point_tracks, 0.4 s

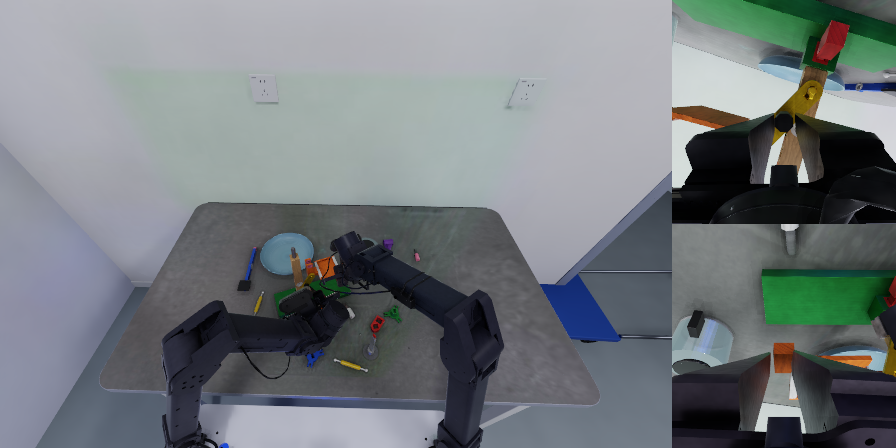R 29 157 843, -18 28 94, -93 25 -25, 16. L -85 204 843, -25 -41 88, -90 43 -5, 16. Camera 849, 0 -70 -71
0: (355.2, 270.6, 0.730)
1: (351.0, 273.5, 0.848)
2: (340.2, 277.0, 0.839)
10: (315.6, 318.7, 0.738)
11: (303.0, 293.3, 0.842)
12: (313.6, 288.1, 0.844)

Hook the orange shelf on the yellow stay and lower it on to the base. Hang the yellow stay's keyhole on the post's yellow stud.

0: (356.3, 273.1, 0.725)
1: (349.6, 276.5, 0.840)
2: (343.5, 278.5, 0.835)
10: (315.8, 319.0, 0.737)
11: (305.4, 292.4, 0.842)
12: (311.4, 289.5, 0.843)
